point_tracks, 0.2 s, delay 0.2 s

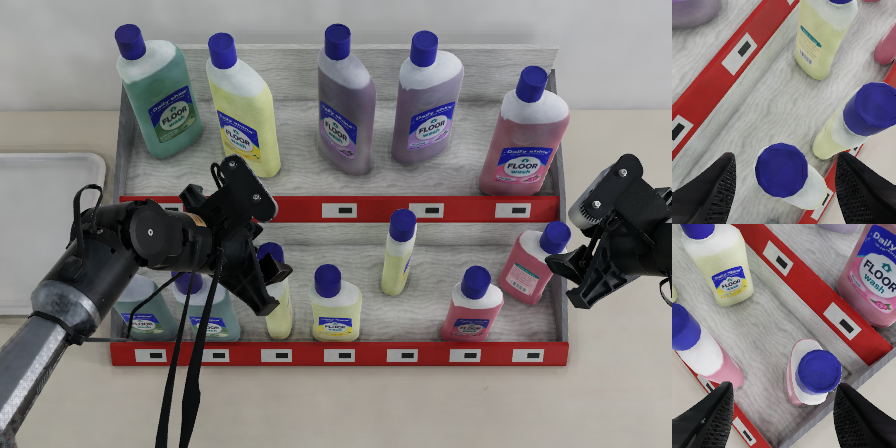R 262 23 831, -43 2 90, 68 -65 34, 55. L -79 32 852, 48 10 87, 55 74 -39, 55. Camera 967, 0 -48 -88
0: (664.4, 245.4, 0.722)
1: (554.7, 267.6, 0.818)
2: (594.2, 222.7, 0.843)
10: (197.0, 244.2, 0.747)
11: (283.1, 277.8, 0.837)
12: (248.7, 227.4, 0.866)

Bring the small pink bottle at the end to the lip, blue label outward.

0: (669.4, 239.0, 0.734)
1: (561.2, 262.4, 0.831)
2: (601.8, 219.0, 0.856)
10: (191.0, 231.4, 0.758)
11: (275.6, 281.8, 0.839)
12: (253.9, 225.4, 0.874)
